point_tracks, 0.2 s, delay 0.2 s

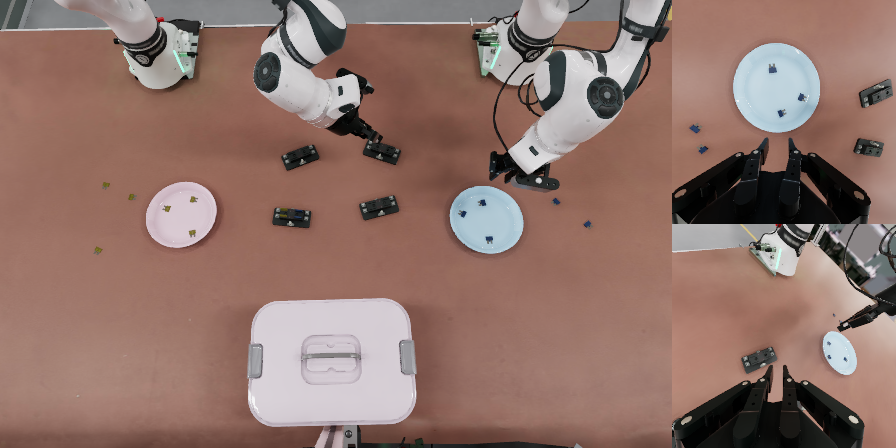R 93 -213 1022, 62 16 77, 61 51 -60, 19. L 406 -118 1035, -14 28 95, -98 -18 -9, 35. Camera 1034, -2 -35 -94
0: (344.5, 119.4, 0.930)
1: (369.1, 133.7, 1.033)
2: (379.7, 139.8, 1.010)
10: (528.3, 155.1, 0.921)
11: (489.9, 174.3, 1.032)
12: (511.0, 178.4, 1.037)

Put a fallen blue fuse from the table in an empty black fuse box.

0: (344.6, 119.5, 0.929)
1: (369.1, 133.7, 1.033)
2: (379.7, 139.7, 1.010)
10: (552.0, 154.2, 0.923)
11: (513.5, 176.8, 1.034)
12: (534.8, 177.3, 1.038)
